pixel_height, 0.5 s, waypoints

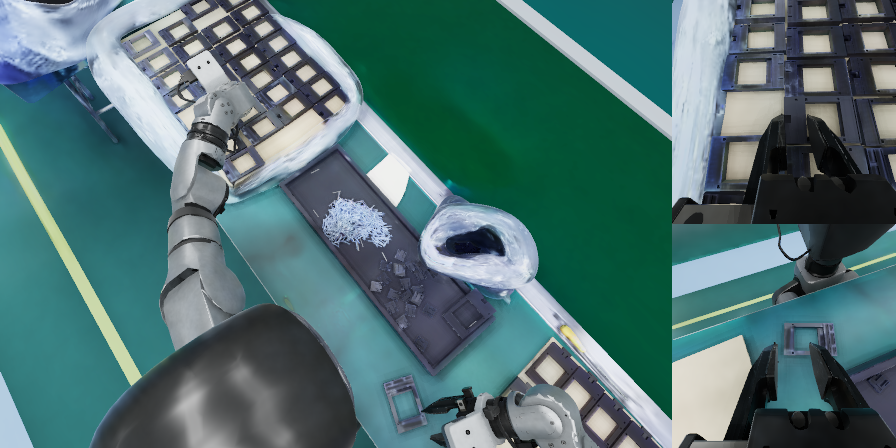R 153 609 -132, -68 70 -22, -30 1 95, 34. L -254 619 485, -45 71 55, 78 1 62, 24. Camera 663, 0 95 31, 100 0 0

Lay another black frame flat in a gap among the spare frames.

R433424054500500500501 L220101045500500500515
